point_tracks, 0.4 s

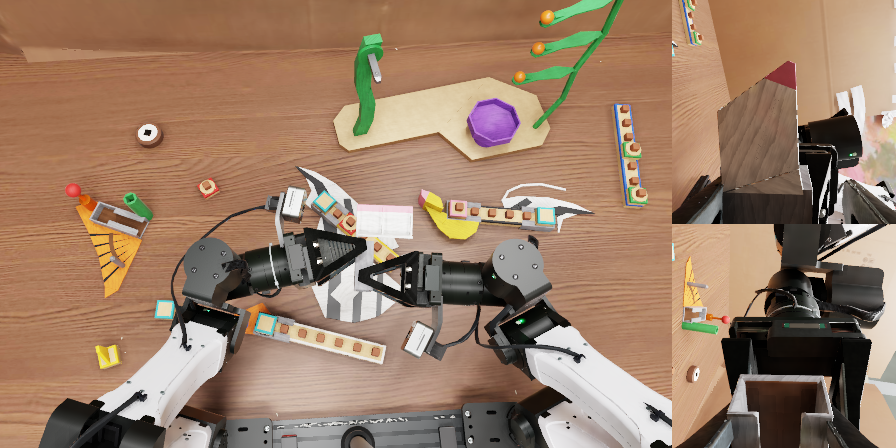R 42 71 664, -100 -6 4, -3 -19 -98, 38. L 27 33 663, 98 -21 3, -1 -19 -98, 56. Camera 888, 0 -34 -94
0: (458.5, 283.8, 0.659)
1: (366.8, 279.4, 0.692)
2: (368.2, 275.9, 0.635)
10: (267.4, 268.1, 0.660)
11: (357.1, 244.9, 0.626)
12: (355.4, 252.8, 0.700)

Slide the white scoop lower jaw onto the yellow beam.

0: (458.5, 283.3, 0.657)
1: (367.0, 277.7, 0.672)
2: (367.5, 276.6, 0.652)
10: (236.8, 265.0, 0.642)
11: (328.8, 239.1, 0.617)
12: (327.0, 249.9, 0.690)
